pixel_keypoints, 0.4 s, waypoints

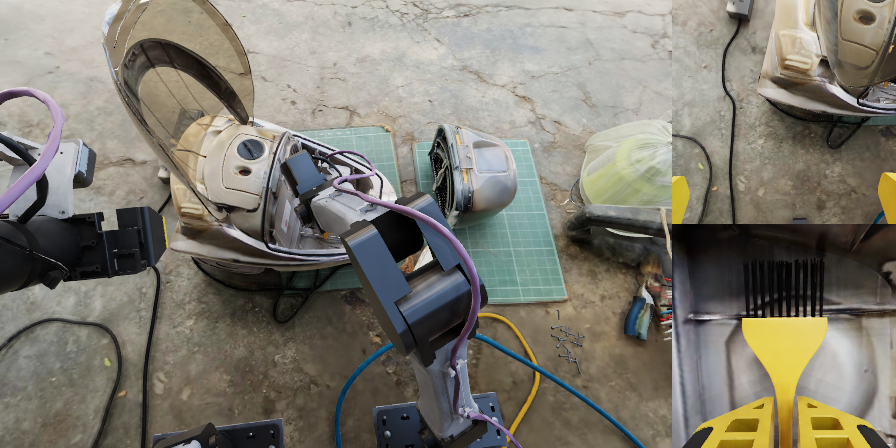R -13 -19 799, 7 2 100, 98 18 -7, 7. L -259 14 419, -2 -8 100, 100 -9 2, 93. Camera 823, 0 -37 -93

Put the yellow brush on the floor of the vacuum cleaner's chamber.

R490494538491498532499500532 L183544500
